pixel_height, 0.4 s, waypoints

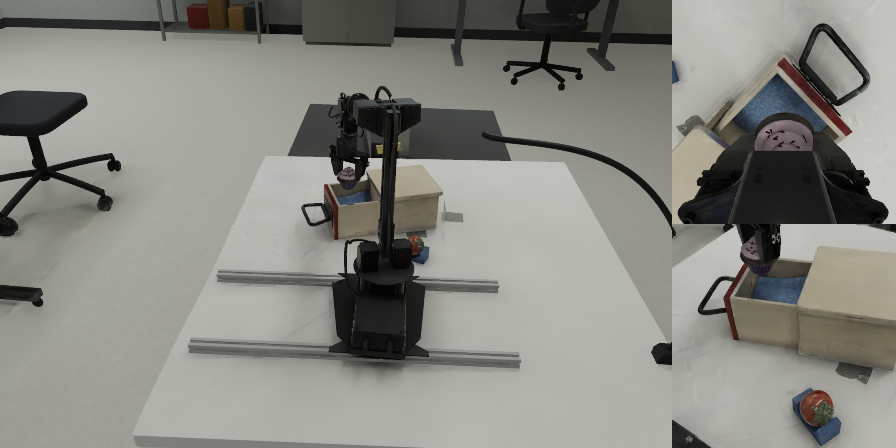R 30 575 1169, 0 100 2, -86 -1 51, 46. Camera 725, 0 52 85, 100 0 0

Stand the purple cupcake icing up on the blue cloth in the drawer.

R357181121499509500493
